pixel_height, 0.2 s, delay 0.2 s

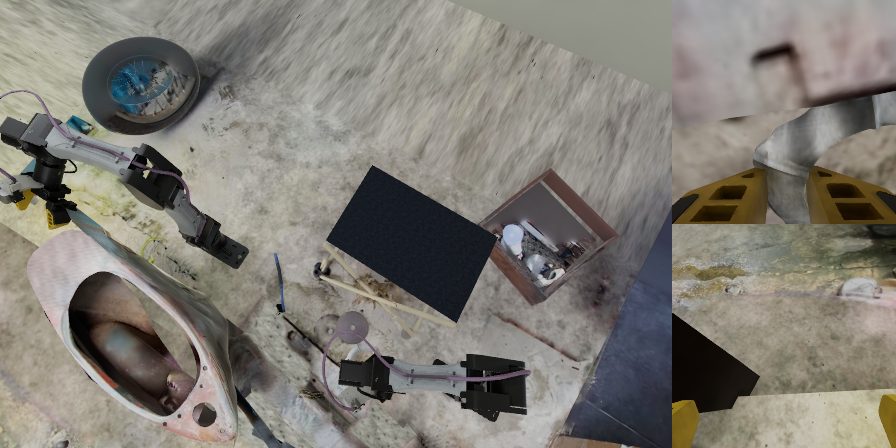R -692 957 385, -40 56 -72, -86 5 51, 94. L 105 1247 35, -1 100 0, -62 -1 79, 19. Camera 1259, 0 93 35, 100 0 0

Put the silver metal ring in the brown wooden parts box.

R038215302 L380379028513503509486
